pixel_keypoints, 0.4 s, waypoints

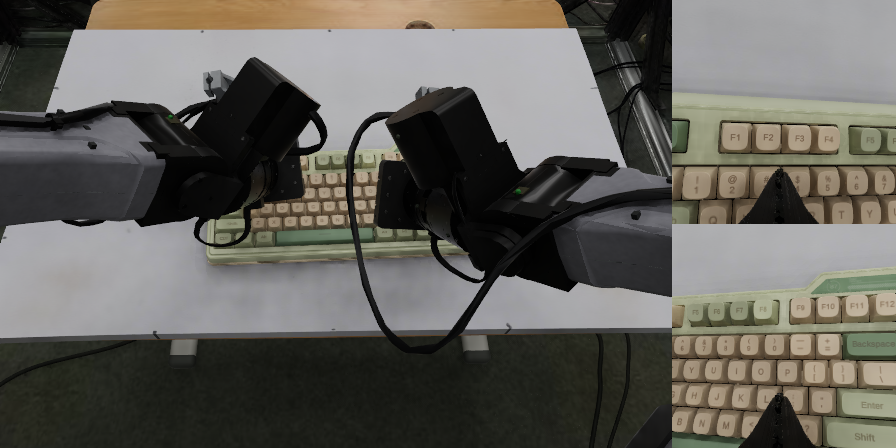R 72 -43 585, -22 -20 95, 97 4 23, 0. L -78 -67 613, 9 -17 98, 99 -11 -11, 0. Camera 589, 2 -49 -87

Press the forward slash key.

R606490526557467525577468524 L407424506443412505426415505
